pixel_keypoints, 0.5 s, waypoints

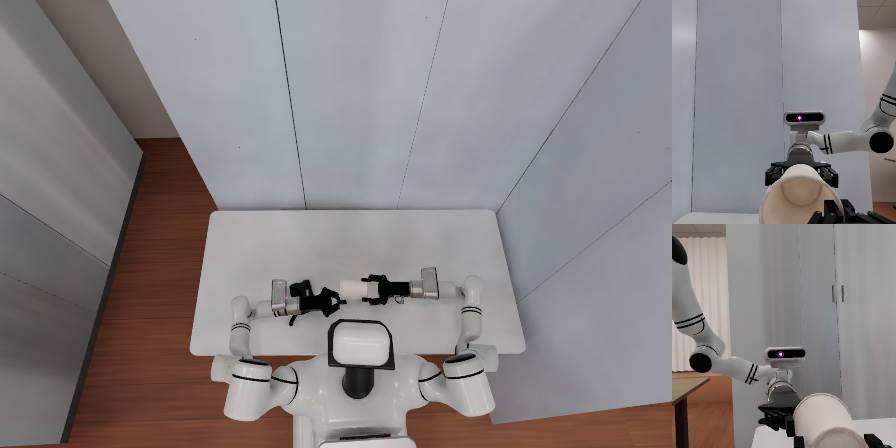R 93 208 1179, -100 2 9, 3 -88 48, 54. L 24 240 1172, 99 -12 -5, 8 87 -49, 6. Camera 1398, -1 -48 -88

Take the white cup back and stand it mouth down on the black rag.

R567598500529613502529583499 L466620501504622498502605503
